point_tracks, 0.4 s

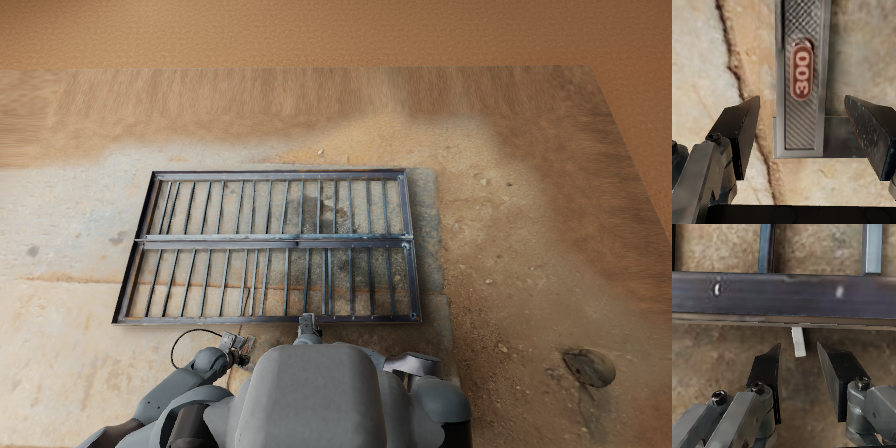R -101 412 1386, -4 8 100, 99 -9 5, 25. L -359 502 1343, 6 27 96, 94 29 -15, 54. Camera 1459, 0 -43 -90
0: (309.4, 335.6, 1.267)
1: (304.8, 328.9, 1.385)
2: (316.2, 327.7, 1.388)
10: (231.2, 358.0, 1.228)
11: (251.0, 358.4, 1.338)
12: (233.4, 351.7, 1.349)

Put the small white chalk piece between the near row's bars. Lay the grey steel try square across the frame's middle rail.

0: (309.9, 334.6, 1.283)
1: (305.7, 328.1, 1.401)
2: (316.5, 327.0, 1.403)
10: (232.5, 358.0, 1.243)
11: (251.4, 358.3, 1.353)
12: (235.1, 352.1, 1.363)
